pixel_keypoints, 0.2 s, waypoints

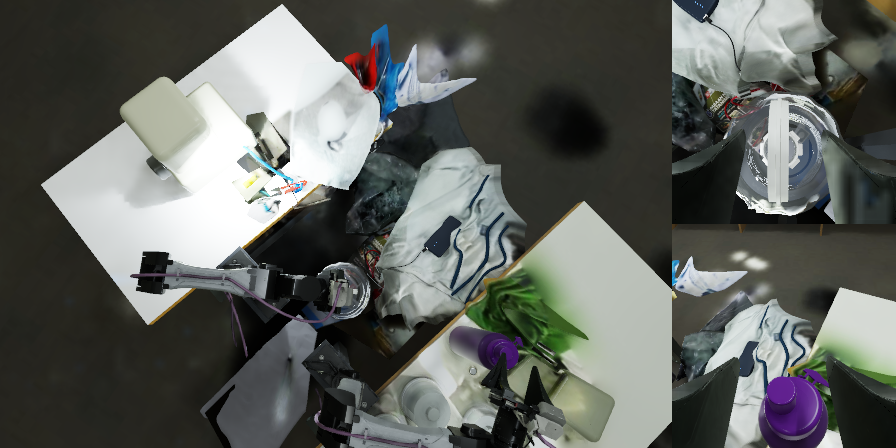R 372 287 842, 40 -89 22, 92 40 -4, 65. L 24 183 1122, 87 16 47, -9 98 -16, 56. Camera 1256, 0 -17 -99

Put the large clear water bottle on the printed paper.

R664799500662697500702725500 L465594444507625440510576442
